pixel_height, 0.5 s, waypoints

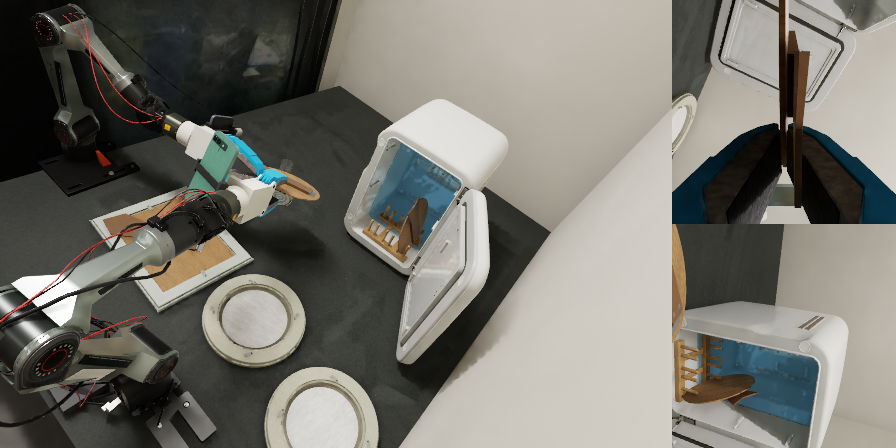R 27 600 676, 41 42 81, 19 -91 38, 40. L -15 615 727, 90 2 -44, 21 -91 37, 3. Camera 863, 19 69 70, 96 -27 0

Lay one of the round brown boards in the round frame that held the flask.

R259187299501499500501 L259175251499500499497
